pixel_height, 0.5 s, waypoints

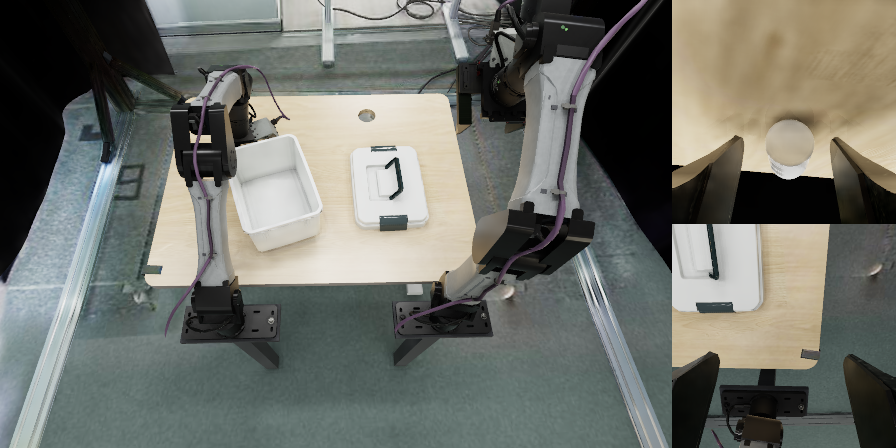R 272 531 485, -2 88 47, 100 1 2, 87. L -299 818 636, -19 98 -9, 38 -1 -93, 61. Camera 838, 0 88 47, 100 0 0

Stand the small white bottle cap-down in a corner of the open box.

R484126307500500500501 L224157020499501500459
